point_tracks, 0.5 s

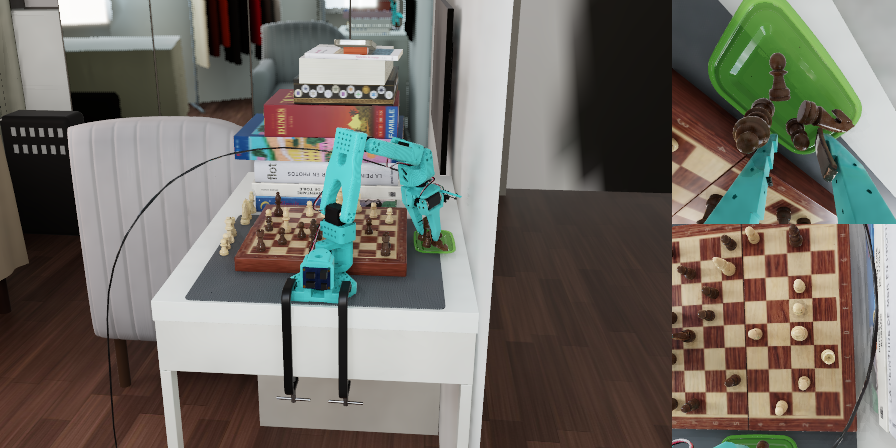R 169 17 1293, 15 86 48, 66 27 -70, 21. Camera 492, -1 -94 -34
0: (423.5, 173.3, 1.235)
1: (421.3, 230.0, 1.307)
2: (438.5, 236.5, 1.278)

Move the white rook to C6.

0: (411.9, 153.8, 1.237)
1: (410.6, 210.1, 1.313)
2: (428.7, 216.0, 1.285)
